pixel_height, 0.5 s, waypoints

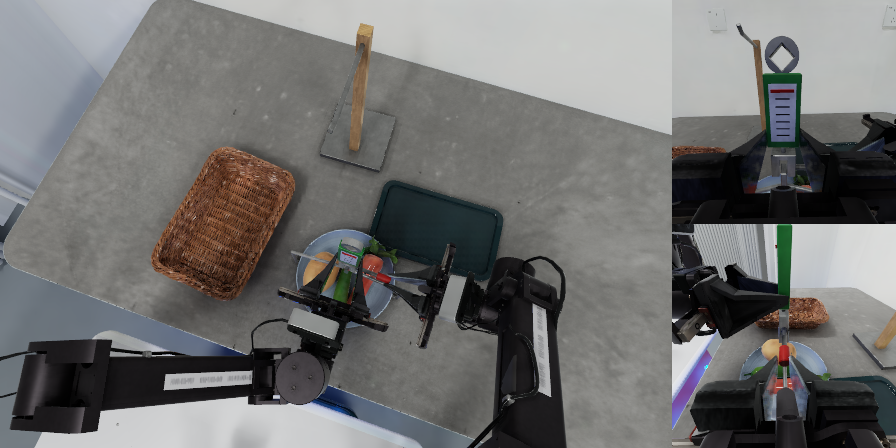R 93 652 106, -89 31 34, 36 1 93, 13. L 18 605 127, 32 0 95, 95 1 -32, 36. Camera 805, 0 95 30, 100 0 0

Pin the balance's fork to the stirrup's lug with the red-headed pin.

R390282144500499500497 L348264189500501500464
